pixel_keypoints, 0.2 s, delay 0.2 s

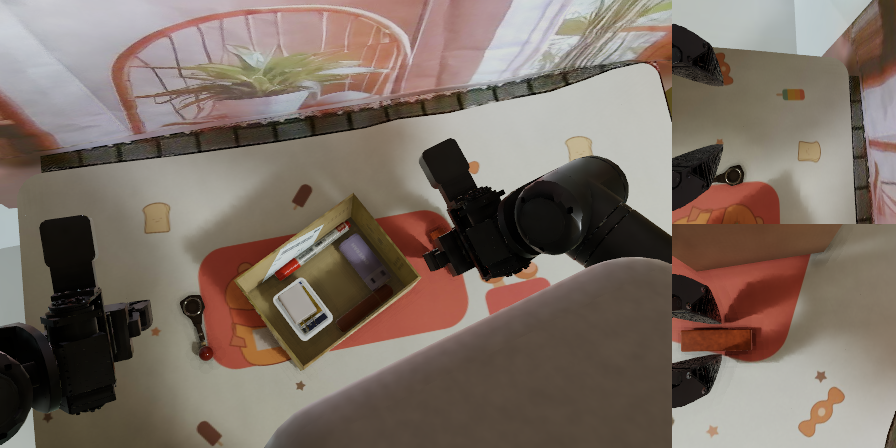R 167 40 1031, -6 11 99, 89 -45 10, 31. L -290 111 871, -23 -6 97, 97 -14 22, 60. Camera 1028, 0 -25 -97

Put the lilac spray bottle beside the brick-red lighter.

R635527470597550473631524474 L259662500304624501234640499
